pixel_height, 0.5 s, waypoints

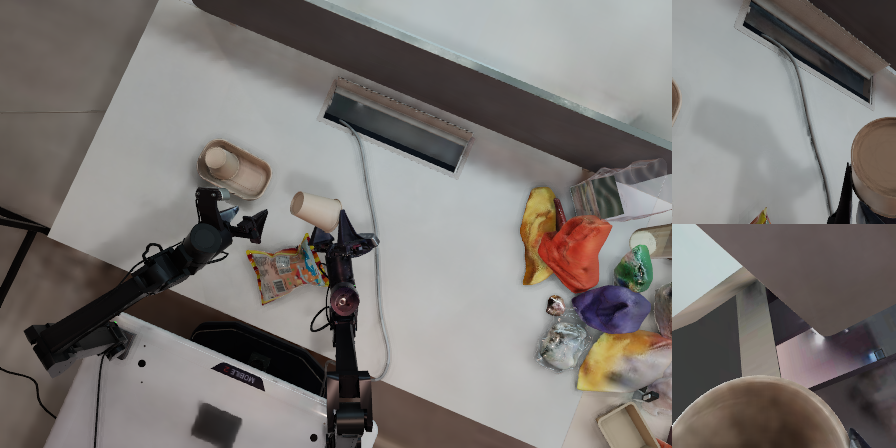R -6 1306 131, -14 -17 97, -57 82 6, 76. L -180 1256 132, 54 61 58, 81 -57 -14, 79. Camera 1520, 0 100 9, 100 0 0

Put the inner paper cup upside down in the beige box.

R331216215500500500489 L280226290498490460501
